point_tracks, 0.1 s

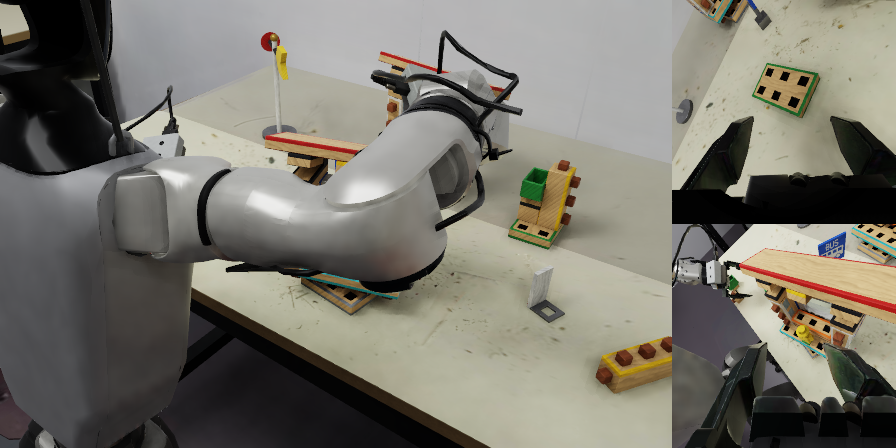R 44 -52 657, -43 16 89, 90 17 41, 50. L -212 -43 918, 72 36 59, -6 88 -47, 70. Camera 541, 0 -83 -55
0: (443.2, 144.8, 0.551)
1: (348.2, 168.7, 0.643)
2: (405.1, 181.9, 0.671)
10: (119.2, 161.0, 0.847)
11: (188.7, 221.6, 0.897)
12: (198.8, 169.9, 0.939)

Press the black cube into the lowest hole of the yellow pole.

0: (443.6, 144.9, 0.551)
1: (348.2, 168.6, 0.643)
2: (405.4, 181.9, 0.672)
10: (110.5, 140.0, 0.851)
11: (165.3, 212.5, 0.898)
12: (194.5, 167.7, 0.922)
